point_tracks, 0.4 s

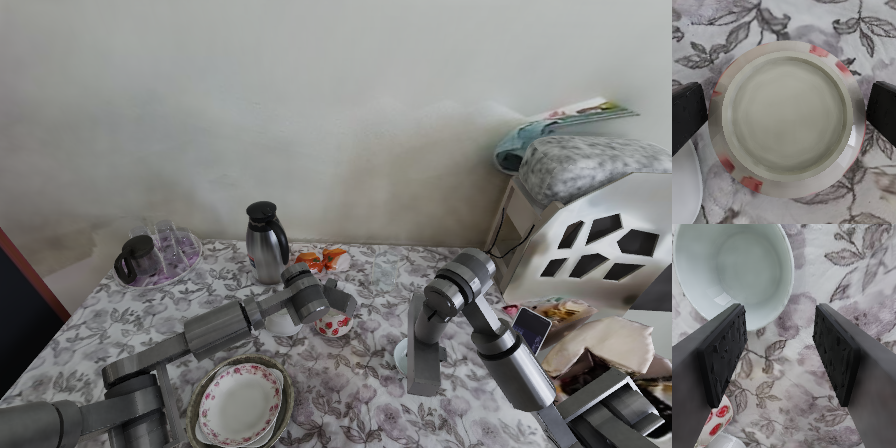R 168 313 709, 3 65 76, -15 75 -64, 38. L -7 230 898, 23 42 88, 90 26 -35, 93. Base. Camera 798, 0 -79 -61
0: (420.9, 345.4, 0.618)
1: (411.7, 351.7, 0.728)
2: (411.7, 378.9, 0.691)
10: (322.2, 296.5, 0.793)
11: (351.9, 313.0, 0.878)
12: (315.9, 299.0, 0.918)
base: (0.000, 0.000, 0.000)

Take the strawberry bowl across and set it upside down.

0: (421.5, 353.9, 0.615)
1: (418.8, 356.8, 0.725)
2: (422.3, 385.1, 0.688)
10: (323.1, 298.8, 0.797)
11: (349.9, 313.8, 0.886)
12: (318.8, 301.4, 0.921)
